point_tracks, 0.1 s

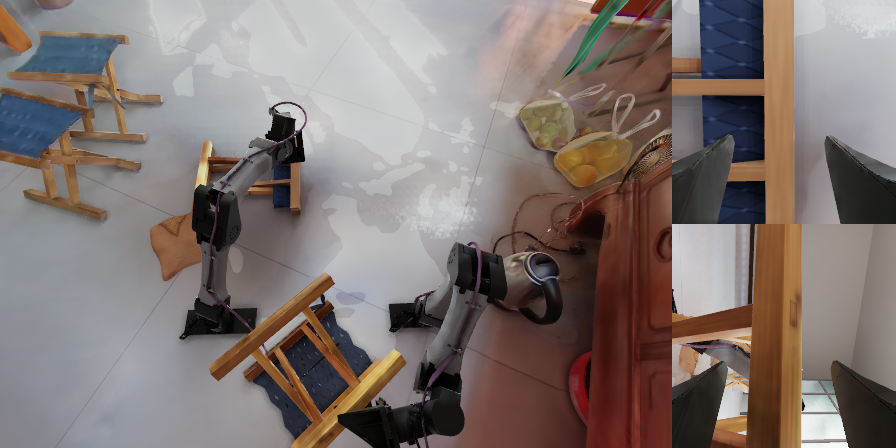R 14 373 601, -98 15 -14, 8 -35 -93, 78. L -159 -235 1087, 3 -30 95, 99 -9 -6, 67. Camera 990, 1 -46 -89
0: (402.0, 402.6, 0.618)
1: (340.7, 411.9, 0.647)
2: (346.0, 423.3, 0.555)
10: (283.9, 160.6, 0.973)
11: (302.9, 155.6, 1.084)
12: (278.3, 158.1, 1.090)

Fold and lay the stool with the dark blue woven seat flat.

0: (402.1, 402.6, 0.618)
1: (341.0, 412.3, 0.641)
2: (345.6, 422.3, 0.561)
10: (277.0, 160.8, 0.942)
11: (297.2, 156.8, 1.055)
12: (271.6, 159.3, 1.060)
